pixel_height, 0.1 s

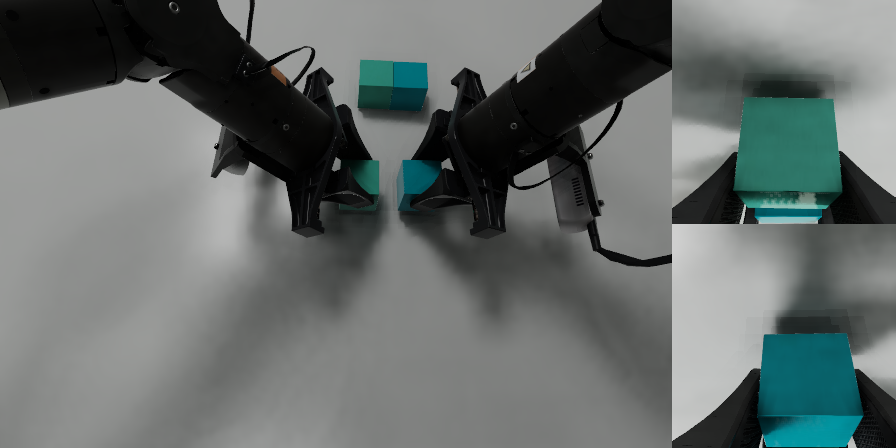R 89 177 342, -46 73 51, -4 55 -83, 40. L 19 170 341, 60 68 42, 5 -56 83, 40. Camera 495, -1 55 84, 100 2 0

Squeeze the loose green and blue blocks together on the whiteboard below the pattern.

R422183317501499501460 L360180323500501499460
